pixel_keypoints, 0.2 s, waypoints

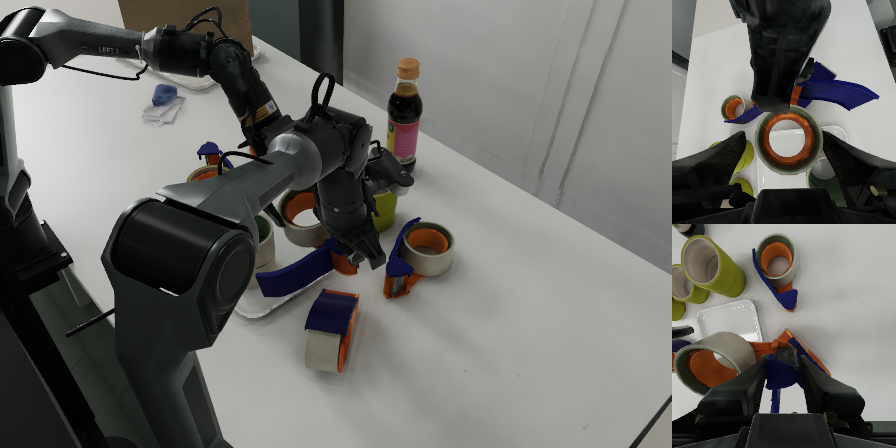R 17 29 821, 7 56 82, 51 69 -52, 40. L -43 -37 868, 46 82 35, -79 56 -27, 99. Camera 749, 0 -73 -69

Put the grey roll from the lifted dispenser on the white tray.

R507453500509524488516538513 L434375509440515507506447509
